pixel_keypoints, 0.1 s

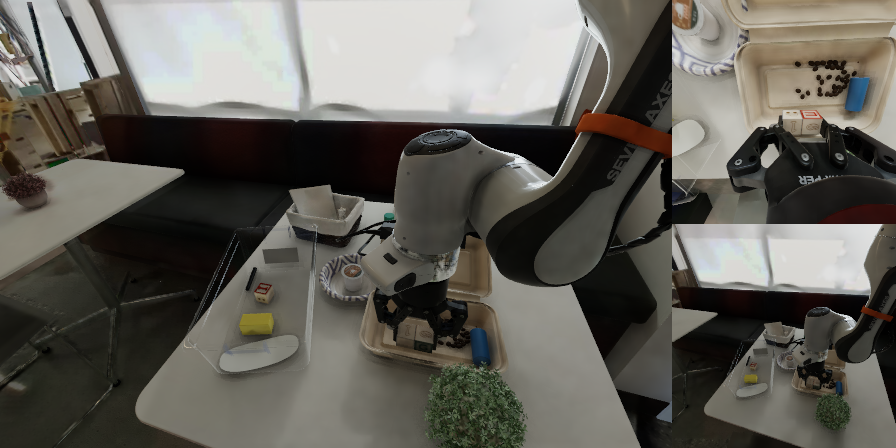R 134 195 524, 6 84 54, 95 12 -29, 59. Camera 518, -7 -83 -56

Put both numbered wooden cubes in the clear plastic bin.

R570542474553620474577631485
